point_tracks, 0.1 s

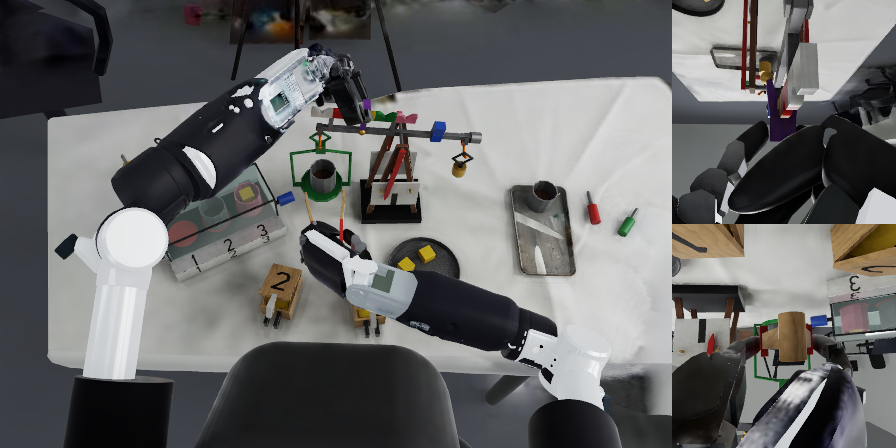R -11 20 892, -12 -44 89, -99 9 -9, 46, tips 20 -7 149, 13 58 148, 0 30 93, -13 21 91, -33 33 93. L 43 -162 806, 75 21 63, -13 -88 45, 16, tips 18 14 147, 29 57 136, 28 31 78, 40 30 74, 52 32 72. Camera 895, 0 -48 -88
0: (338.6, 278.0, 0.785)
1: (349.9, 235.0, 0.895)
2: (307.1, 238.9, 0.889)
3: (0.020, -0.007, 0.149)
4: (0.013, 0.058, 0.148)
5: (0.000, 0.030, 0.093)
6: (-0.013, 0.021, 0.091)
7: (-0.033, 0.033, 0.093)
10: (299.0, 74.3, 0.731)
11: (365.3, 96.5, 0.814)
12: (369.4, 117.4, 0.798)
13: (0.018, 0.014, 0.147)
14: (0.029, 0.057, 0.136)
15: (0.028, 0.031, 0.078)
16: (0.040, 0.030, 0.074)
17: (0.052, 0.032, 0.072)

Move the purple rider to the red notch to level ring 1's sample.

0: (338.6, 278.0, 0.785)
1: (351.9, 234.8, 0.895)
2: (304.9, 239.1, 0.888)
3: (0.020, -0.006, 0.149)
10: (298.8, 74.4, 0.731)
11: (365.3, 97.6, 0.813)
12: (368.9, 116.3, 0.799)
